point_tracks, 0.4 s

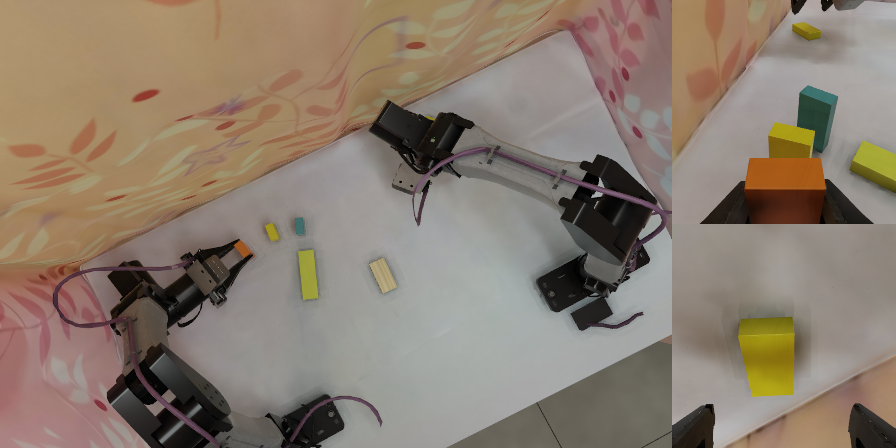R 161 -157 1177, 8 -25 97, -94 -35 -2, 60. L -167 49 1147, 75 -60 28, 64 77 -7, 28. Camera 1227, 0 -6 -100
0: (430.5, 144.9, 1.062)
1: (447.2, 143.8, 1.178)
2: (405.3, 127.9, 1.177)
10: (183.3, 295.8, 1.113)
11: (248.5, 263.1, 1.145)
12: (231.2, 241.8, 1.149)

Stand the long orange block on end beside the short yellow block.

0: (429.8, 146.6, 1.067)
1: (449.4, 145.9, 1.181)
2: (406.9, 131.2, 1.184)
10: (182.1, 295.7, 1.111)
11: (244.9, 259.0, 1.139)
12: (231.7, 243.1, 1.141)
